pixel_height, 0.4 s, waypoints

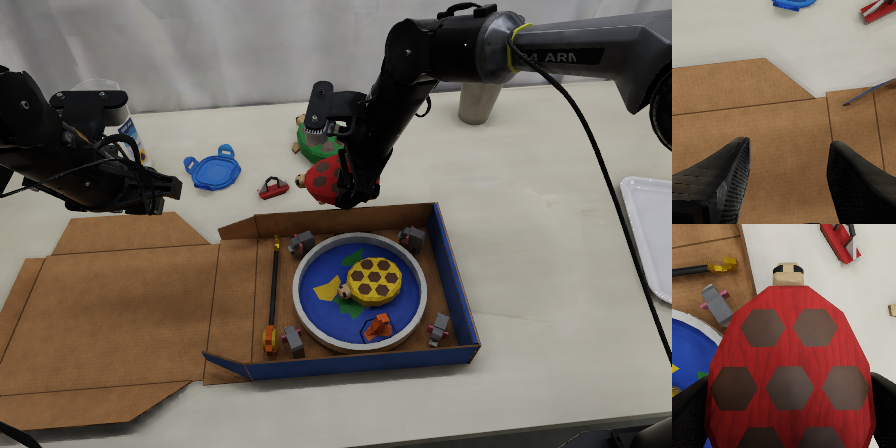R 10 424 427, -34 93 12, 13 -9 99, 81. L -252 384 345, 3 92 40, 100 1 -8, 44. Camera 548, -1 78 63, 100 2 0

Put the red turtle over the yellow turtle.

R359251104493438495493 L136203164500500500501
